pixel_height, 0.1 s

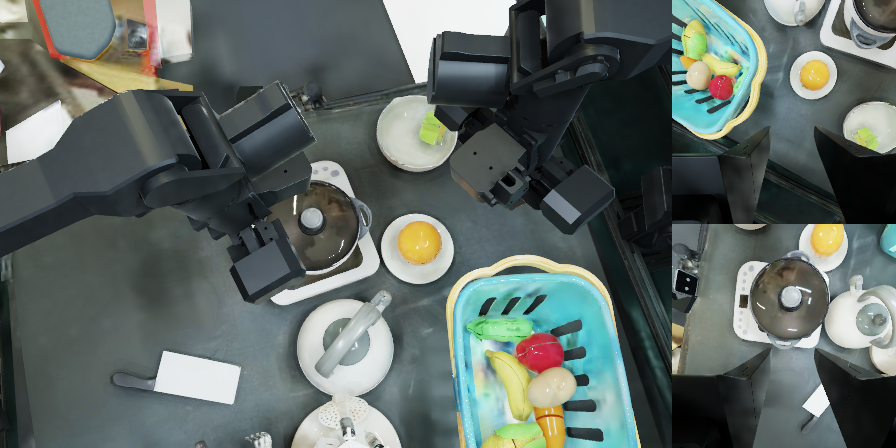R -79 598 198, 20 97 10, 47 -1 -88, 38. L 186 583 234, 0 98 -18, -62 15 77, 39. Camera 781, 1 95 31, 100 -1 0

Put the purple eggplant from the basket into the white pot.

R253225187500500500501 L501189198500500500499
